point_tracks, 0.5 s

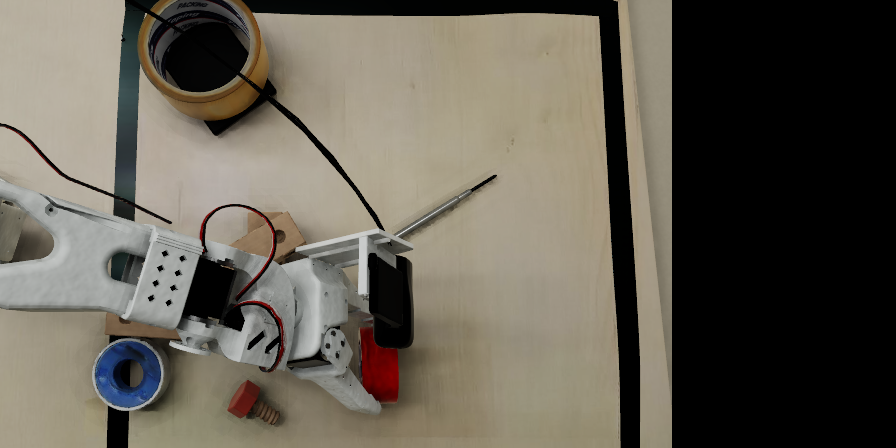R 28 86 508, 66 28 70, 3 -94 35, 54. Camera 549, -1 -14 -99
0: (251.3, 311.5, 0.424)
1: (374.0, 395.2, 0.495)
2: (375.1, 293.6, 0.521)

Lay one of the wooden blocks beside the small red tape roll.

0: (252.6, 300.6, 0.427)
1: (371.9, 393.7, 0.498)
2: (372.8, 276.0, 0.528)
